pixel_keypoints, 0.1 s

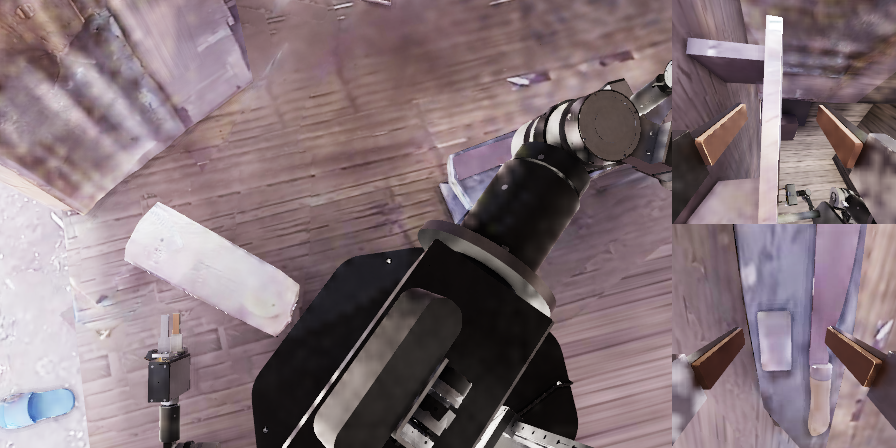R 569 -179 1248, -16 31 94, -33 -91 25, 72. L -367 213 1210, -2 -99 11, -5 -11 -99, 62. Camera 1359, 0 -24 -97

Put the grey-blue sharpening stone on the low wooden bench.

R791353500767417502749361502 L336725500330645497343641503
